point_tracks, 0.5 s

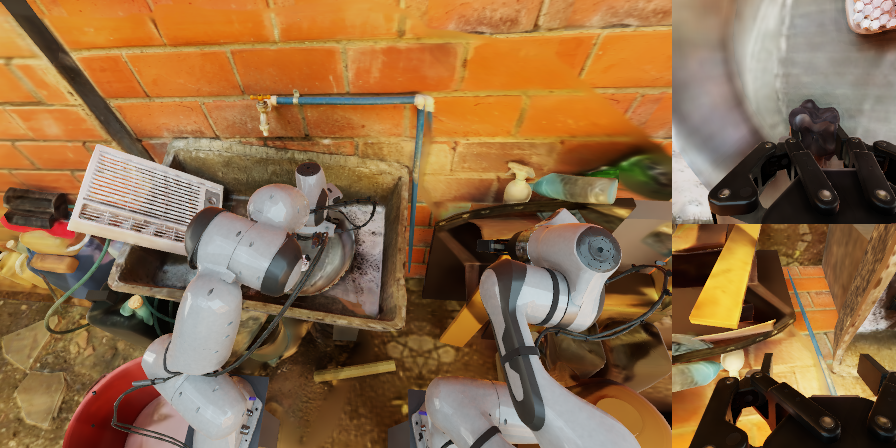R 398 58 897, 1 6 100, -100 -9 2, 89. L -51 34 1321, 7 55 83, -98 -11 16, 38. Camera 1187, 2 -53 -85
0: (525.6, 248.5, 0.777)
1: (523.5, 250.0, 0.896)
2: (478.3, 246.1, 0.898)
10: (317.8, 214.3, 1.222)
11: (313.8, 232.7, 1.326)
12: (329.6, 234.5, 1.317)

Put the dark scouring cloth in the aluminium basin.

10: (318.4, 216.8, 1.228)
11: (320.0, 235.3, 1.330)
12: (327.0, 236.0, 1.325)
